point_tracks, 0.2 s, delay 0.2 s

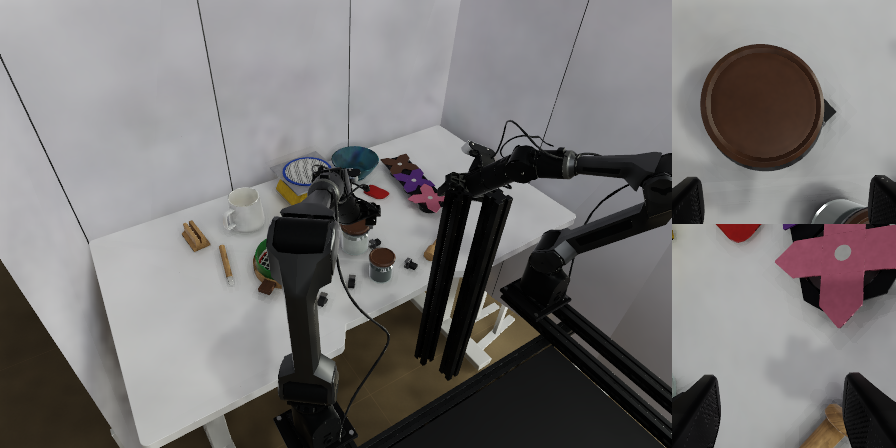R 285 -75 1171, -48 24 84, 87 20 44, 54. L 43 0 1110, 24 36 90, 97 -6 -23, 72. Camera 848, 0 -75 -66
0: (487.6, 178.4, 1.070)
1: (439.5, 190.3, 1.155)
2: (462.5, 197.1, 1.187)
10: (342.9, 203.3, 1.002)
11: (373.8, 222.8, 1.099)
12: (335.3, 225.0, 1.121)

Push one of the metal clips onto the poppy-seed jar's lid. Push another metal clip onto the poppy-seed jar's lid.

0: (478.7, 192.7, 1.054)
1: (434.3, 211.8, 1.138)
2: (452.8, 211.2, 1.168)
10: (338.0, 240.1, 0.966)
11: (368.7, 244.3, 1.069)
12: (337.3, 246.8, 1.090)
